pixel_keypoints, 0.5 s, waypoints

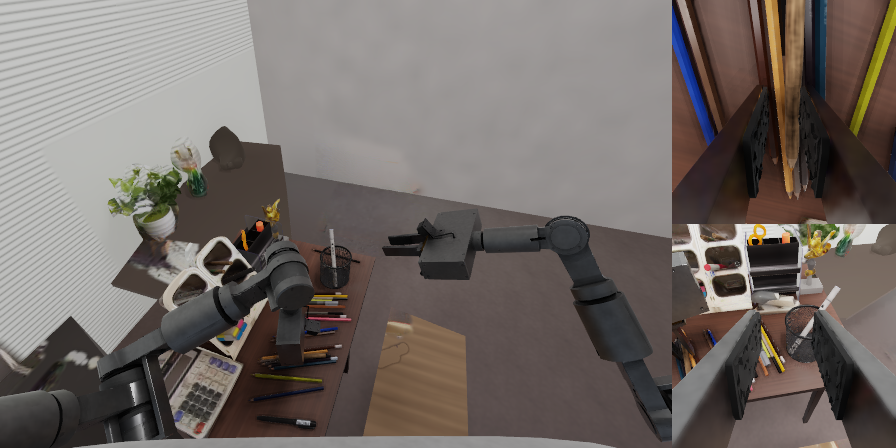R 125 48 712, -80 9 60, 44 -58 68, 28. L -88 293 750, 1 76 65, 4 65 -76, 16. Base. Camera 746, 0 -76 -65

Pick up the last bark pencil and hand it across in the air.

R609528500552543500559522500 L458651501463702504463684497
